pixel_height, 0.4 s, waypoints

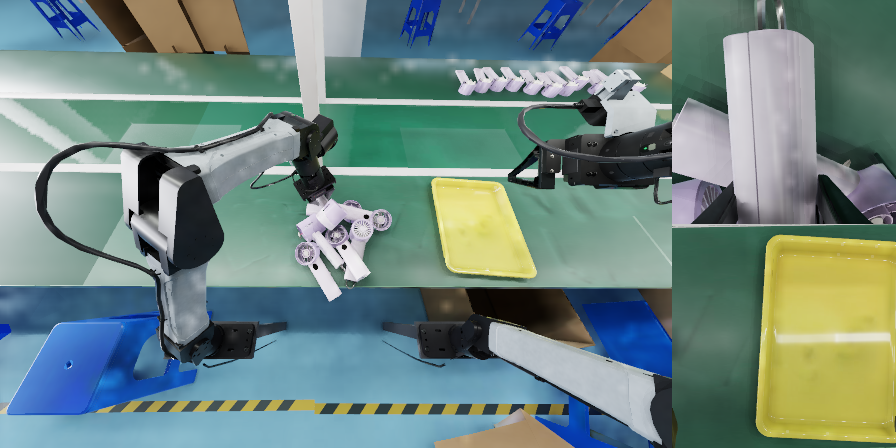R 370 252 221, 1 89 46, 100 -1 0, 98. L -37 487 324, 17 98 2, 85 -16 51, 33. Camera 550, 2 90 44, 100 -2 0

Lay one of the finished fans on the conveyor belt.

R545176298 L319187110501501500467
